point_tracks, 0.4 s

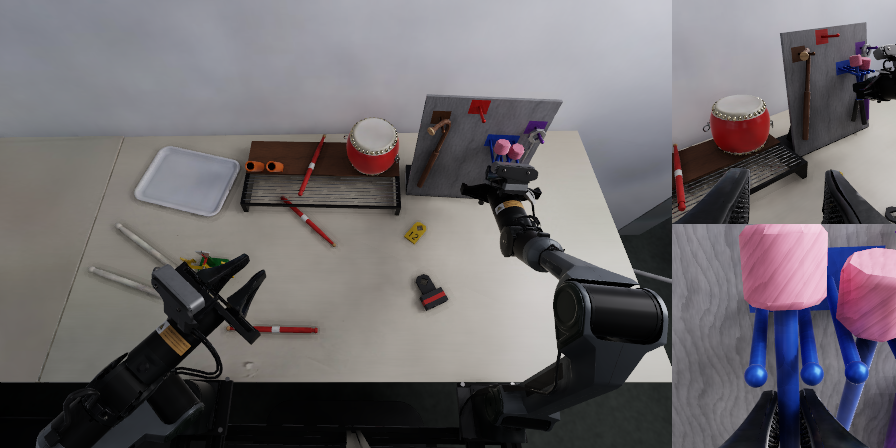R 365 -120 823, 8 -69 72, 100 6 -5, 8. L -134 72 554, 64 -63 43, 76 58 -29, 31. Camera 850, -2 -45 -89
0: (506.9, 206.3, 0.737)
1: (486.8, 172.2, 0.824)
2: (499.3, 172.8, 0.822)
10: (187.3, 327.9, 0.503)
11: (262.0, 280.0, 0.547)
12: (239.6, 259.9, 0.562)

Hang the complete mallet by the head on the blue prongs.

0: (504.3, 207.7, 0.745)
1: (486.4, 174.7, 0.834)
2: (495.0, 175.2, 0.833)
10: (187.4, 327.9, 0.503)
11: (262.1, 280.0, 0.547)
12: (239.5, 259.8, 0.562)
